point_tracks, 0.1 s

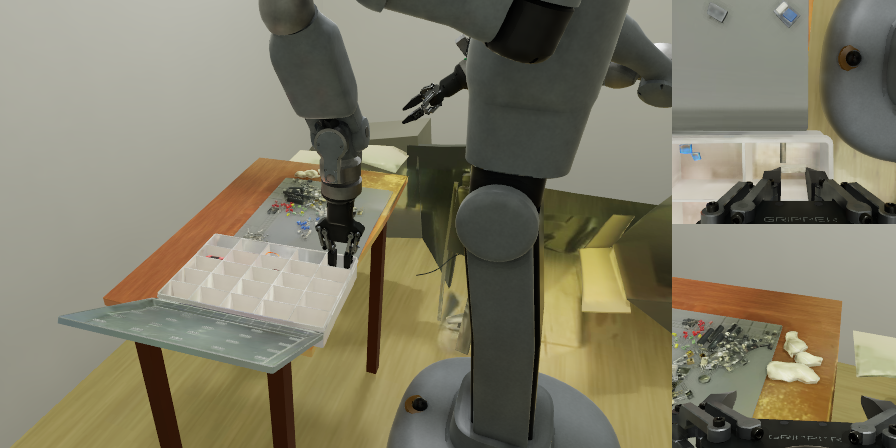R 176 -286 1418, -80 46 38, 11 -50 86, 102. L 9 97 1080, 1 86 50, 96 14 -26, 21. Camera 648, 0 -87 -50
0: (442.0, 90.7, 1.373)
1: (402.2, 123.9, 1.366)
2: (402.5, 108.7, 1.470)
10: (340.1, 220.7, 1.020)
11: (350.0, 274.0, 1.075)
12: (330.8, 270.7, 1.085)

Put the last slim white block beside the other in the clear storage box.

10: (338.0, 223.0, 1.022)
11: (345.5, 275.9, 1.078)
12: (329.7, 273.0, 1.086)
